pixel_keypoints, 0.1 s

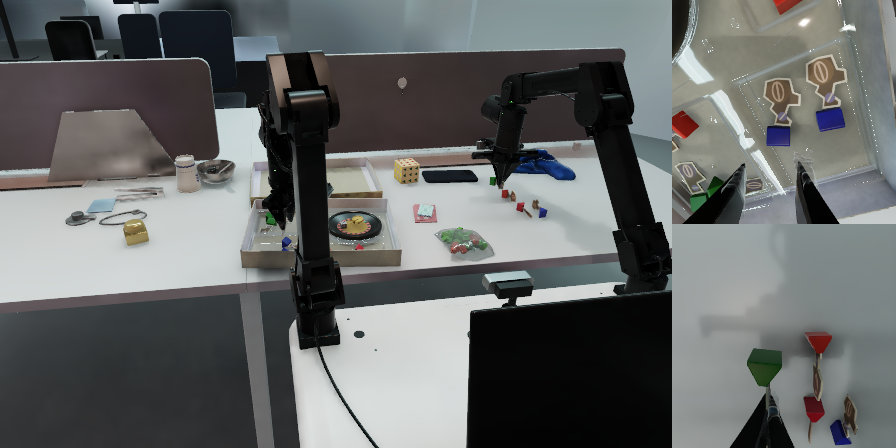R 423 -108 1225, 0 88 48, 99 -7 13, 2. L -108 -9 1027, 2 88 47, -36 45 -82, 34. Camera 559, 0 -88 -48

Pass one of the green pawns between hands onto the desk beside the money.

R671372499661440498667439497 L445417500443504497455486502
